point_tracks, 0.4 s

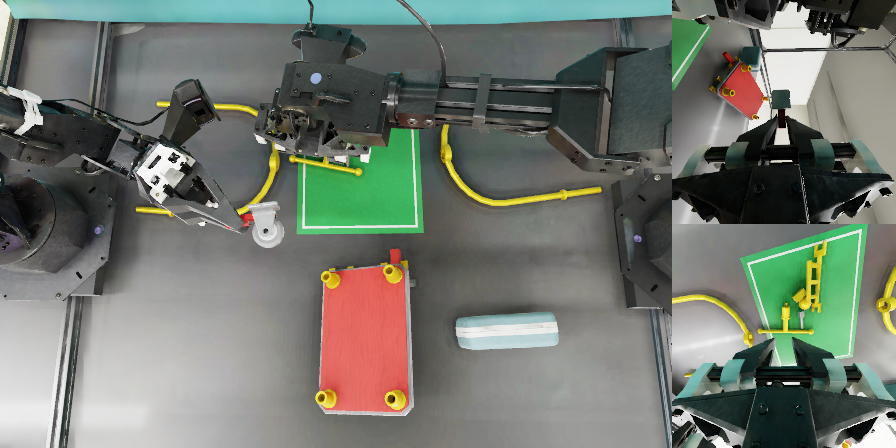R -21 -108 663, 8 12 99, 98 19 -10, 24. L -115 -4 524, 86 49 -15, -3 -24 -97, 11. Camera 680, -4 -23 -97
0: (310.5, 122.4, 0.544)
1: (307.2, 147.9, 0.665)
2: (336.0, 153.2, 0.661)
10: (155.3, 172.0, 0.542)
11: (233.7, 217.3, 0.509)
12: (240.3, 224.1, 0.539)

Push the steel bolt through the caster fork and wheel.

0: (313.1, 119.8, 0.552)
1: (310.5, 144.8, 0.673)
2: (338.9, 150.3, 0.668)
10: (155.3, 172.0, 0.542)
11: (235.0, 218.5, 0.514)
12: (239.3, 222.8, 0.533)
